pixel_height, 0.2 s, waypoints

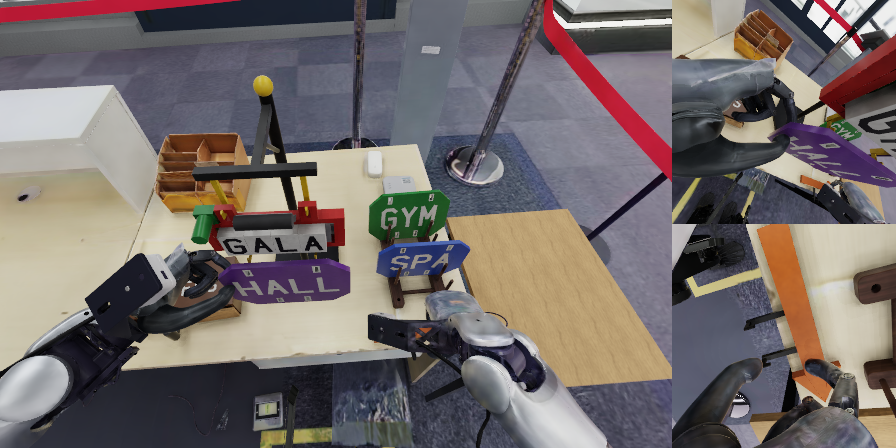R 162 592 159, 11 98 -18, 20 15 97, 39, tips 72 93 129, 60 141 130, 38 110 68, 21 117 74, -1 120 70. L -158 389 176, 93 37 5, 5 -1 -100, 6, tips 54 -122 122, 41 -135 132, 17 -115 74, -1 -124 83, -22 -128 77. Camera 638, -3 82 58, 100 3 0

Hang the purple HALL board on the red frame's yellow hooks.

R429331046499496491504t500500500i500499500 L234283250500500500494t500500500i500500500r500500500l500500500
